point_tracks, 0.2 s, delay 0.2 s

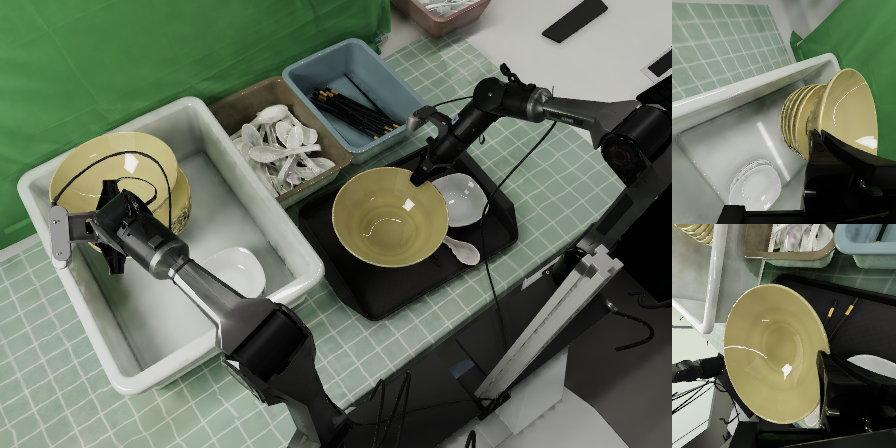R 161 -91 1147, -53 60 60, 47 -38 80, 3. L -375 10 953, -46 7 89, -9 -100 3, 4. Camera 1073, 0 -51 -86
0: (457.3, 136.0, 1.075)
1: (415.6, 179.9, 1.138)
2: (419.8, 176.3, 1.157)
10: (116.2, 225.1, 0.846)
11: (106.7, 223.0, 0.953)
12: (107.9, 237.7, 0.952)

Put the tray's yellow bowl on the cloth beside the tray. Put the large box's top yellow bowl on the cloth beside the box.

0: (457.3, 136.0, 1.075)
1: (415.9, 179.8, 1.139)
2: (419.5, 176.6, 1.155)
10: (116.4, 223.6, 0.846)
11: (106.7, 222.6, 0.952)
12: (107.7, 234.8, 0.952)
